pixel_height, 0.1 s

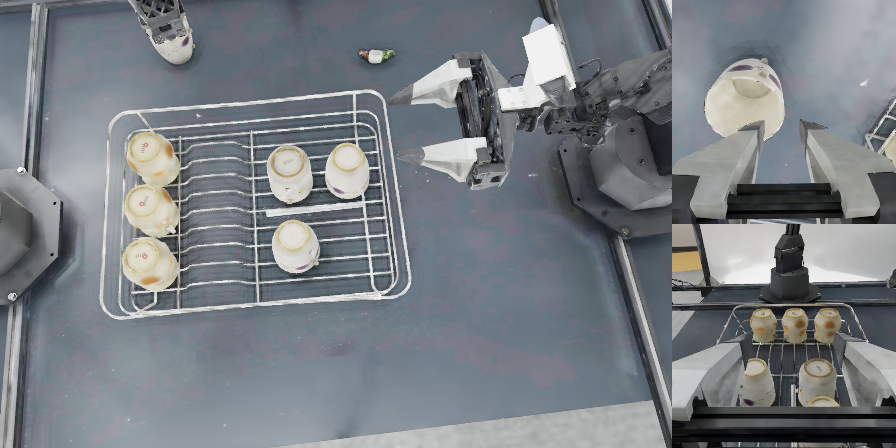R 67 562 309, -99 1 -10, -10 0 99, 62. L -265 690 549, -1 100 -1, 39 -1 -92, 26. Camera 794, -1 94 33, 100 2 0

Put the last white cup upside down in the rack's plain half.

R404126233500500500499 L164027103500500500499
